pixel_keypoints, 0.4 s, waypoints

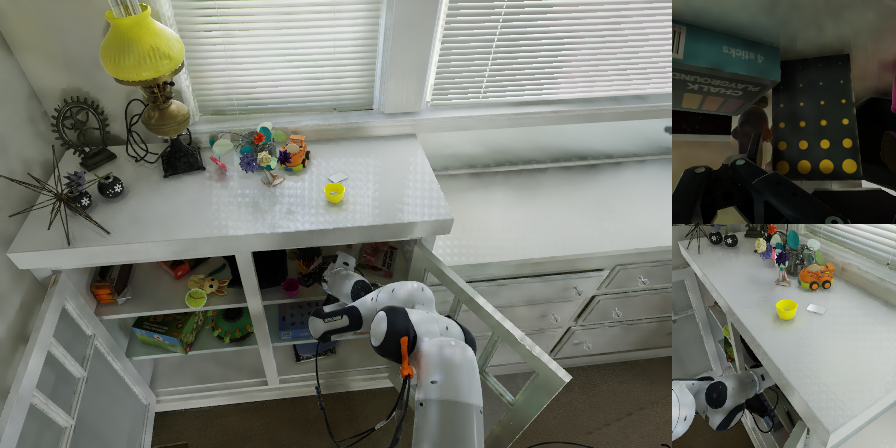R -82 154 1425, -44 -10 89, -85 37 -38, 87. Camera 793, 1 -71 -71

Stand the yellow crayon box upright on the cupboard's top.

R491577509485560502469571514
